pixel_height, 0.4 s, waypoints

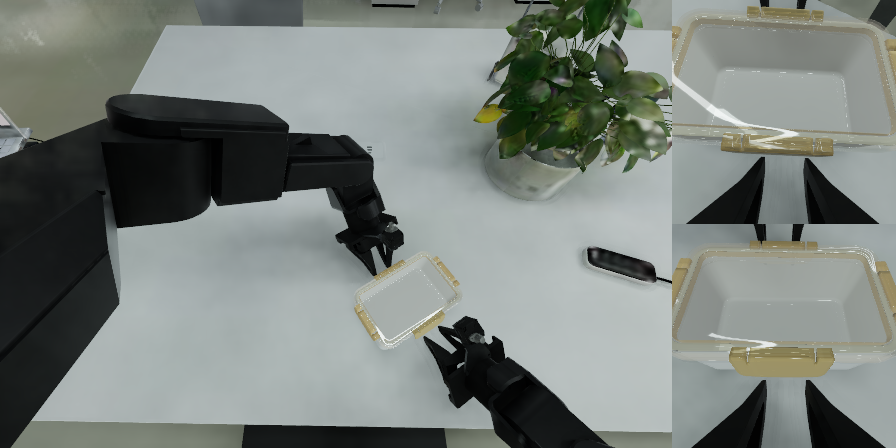R 172 538 79, -39 65 66, 85 -1 52, 30. L 85 540 207, 36 72 -60, -85 -1 -53, 30. Base. Camera 593, 0 87 49, 100 0 0

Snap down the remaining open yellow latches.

R439343060506500506506 L377262055497500498505 B500500500
